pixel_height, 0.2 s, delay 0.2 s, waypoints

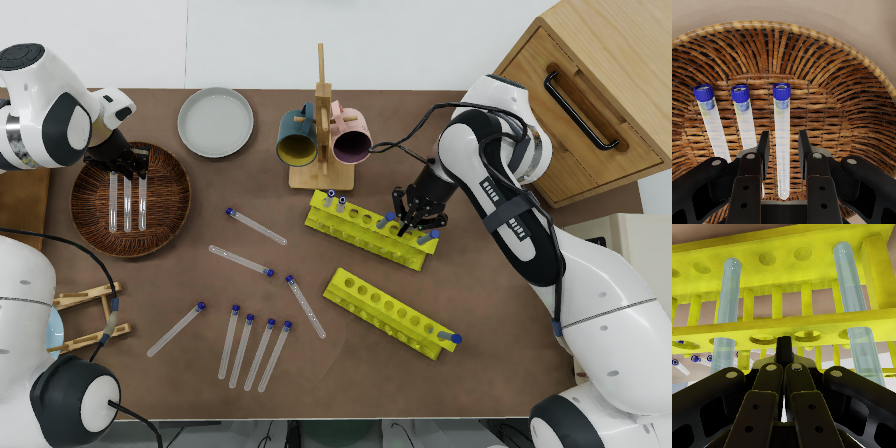R 162 793 116, -36 73 -58, 85 0 -53, 0. L -440 843 252, 2 98 -22, 100 0 6, 27. Camera 897, 2 99 16, 100 -2 0

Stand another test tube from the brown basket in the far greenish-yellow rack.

R401231091501501500499 L136175053499500501499
